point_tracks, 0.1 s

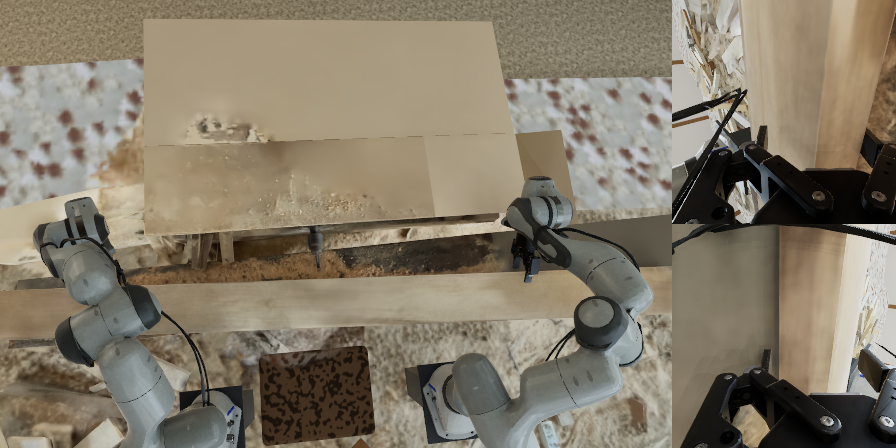R 622 171 1451, 2 91 42, 4 42 -91, 85. L -728 241 1420, 12 91 39, -3 -39 92, 85. Camera 1489, 1 -24 -97
0: (527.1, 243.2, 1.401)
1: (514.8, 266.9, 1.499)
2: (528.3, 283.5, 1.403)
10: (102.1, 265.2, 1.373)
11: (121.0, 288.9, 1.468)
12: (106.9, 306.3, 1.371)

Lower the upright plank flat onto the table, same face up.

0: (527.2, 243.2, 1.401)
1: (514.9, 267.0, 1.499)
2: (528.3, 283.5, 1.404)
10: (102.2, 266.0, 1.372)
11: (121.3, 288.9, 1.469)
12: (107.4, 306.9, 1.373)
